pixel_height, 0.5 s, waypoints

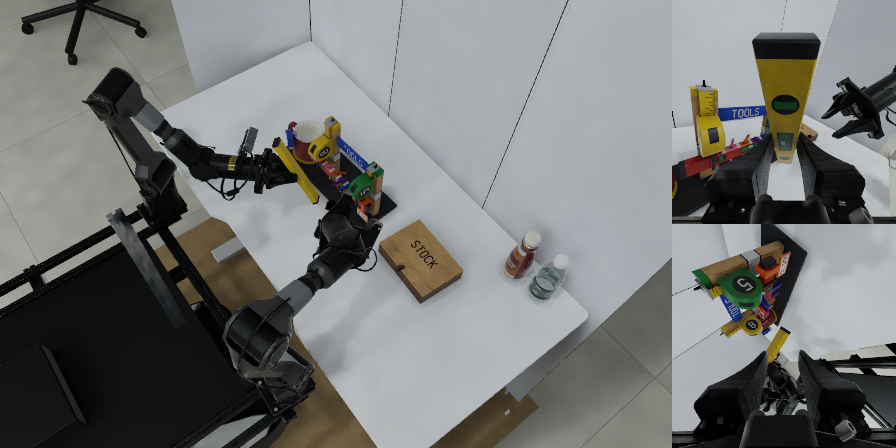R -13 1091 696, -20 61 76, -39 66 -64, 39. L -96 1091 812, 99 2 -10, -9 -23 -97, 28. Camera 1291, 0 85 52, 100 0 0

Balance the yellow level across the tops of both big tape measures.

R328214199500500500501 L308164215427486499472
